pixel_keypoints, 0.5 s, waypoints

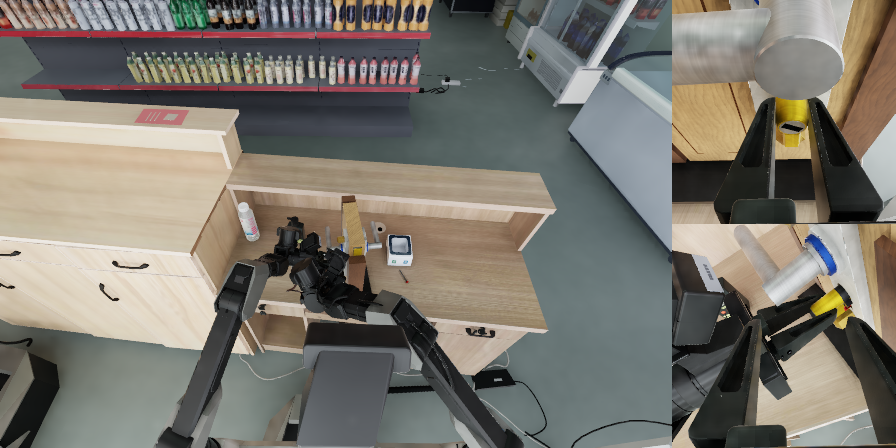R -16 111 899, 17 -42 89, 85 51 8, 47. L -2 119 1004, 96 8 26, 12 75 -65, 17. Camera 1013, 0 -65 -76

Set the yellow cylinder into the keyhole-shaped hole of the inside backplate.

R486593500484547500505566500 L463551499501564494499544504
